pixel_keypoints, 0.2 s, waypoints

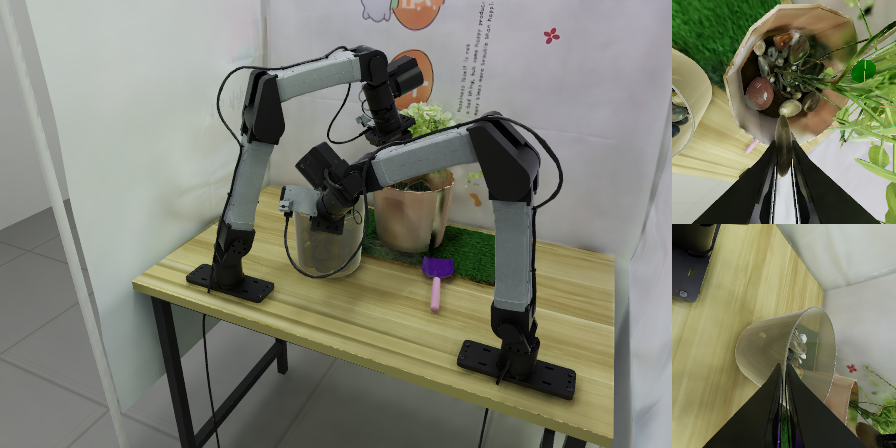R -35 -11 1129, -27 24 93, 13 -95 28, 7. L 149 -148 1217, 35 78 52, 82 -52 23, 16. Camera 676, 0 -88 -47

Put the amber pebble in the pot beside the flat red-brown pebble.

R499470500483499501485486499 L552353519570417517560425518
